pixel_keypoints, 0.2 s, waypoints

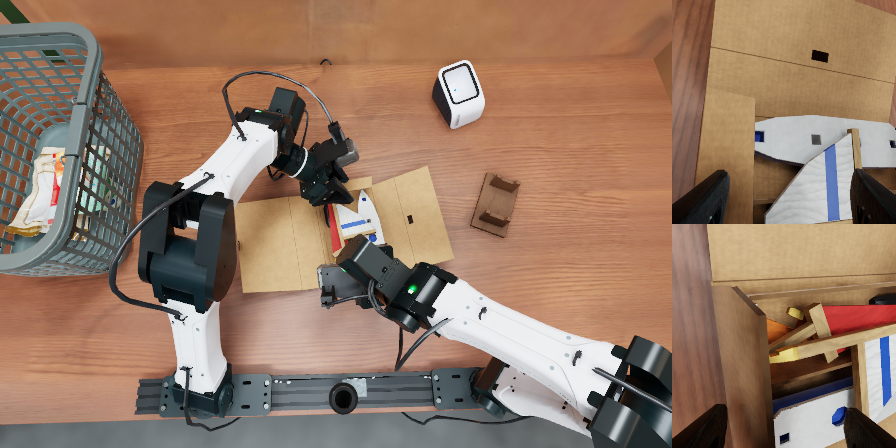R 49 83 736, -23 -9 97, -10 -99 -11, 54. L 16 -69 764, 75 35 56, 14 75 -65, 55. Camera 793, 0 -33 -95

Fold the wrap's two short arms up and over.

R547587500527591500524538500 L459416523510476515503437524
